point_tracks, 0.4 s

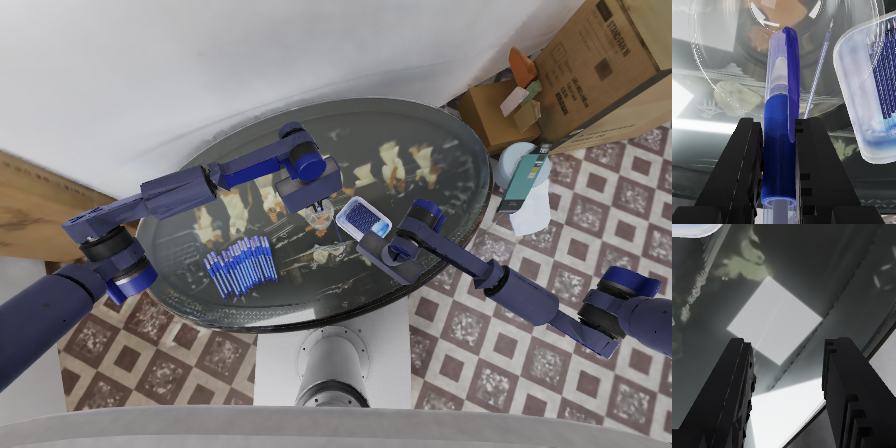R 121 104 790, 0 22 98, 79 59 -13, 20. L -50 -47 789, 10 40 91, 88 -46 11, 9. Base. Head 0 76. Camera 932, 0 -22 -97
0: (388.2, 257.6, 0.672)
1: (374.5, 257.8, 0.792)
2: (386.5, 266.8, 0.787)
10: (309.4, 183.1, 0.680)
11: (322.2, 204.1, 0.791)
12: (312.7, 209.0, 0.787)
base: (0.000, 0.000, 0.000)
head: (0.001, 1.325)

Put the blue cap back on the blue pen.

0: (388.3, 257.6, 0.673)
1: (374.4, 257.8, 0.792)
2: (386.7, 267.0, 0.787)
10: (310.6, 186.6, 0.699)
11: (321.6, 207.5, 0.809)
12: (315.2, 210.8, 0.807)
head: (-0.001, 1.324)
